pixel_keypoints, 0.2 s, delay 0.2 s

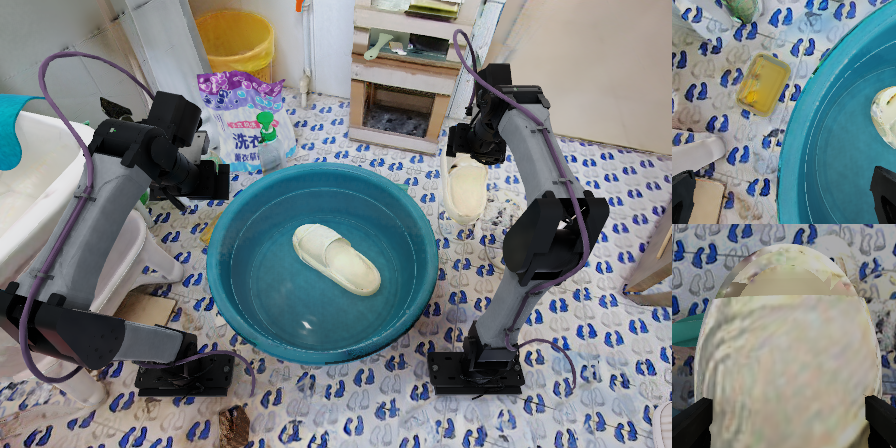R 308 -161 848, 7 17 98, 98 16 -10, 70. L -267 -67 723, -3 15 99, 100 -2 3, 90. Camera 855, 1 -57 -82

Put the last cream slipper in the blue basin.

R642364469615395471636400476 L342424500
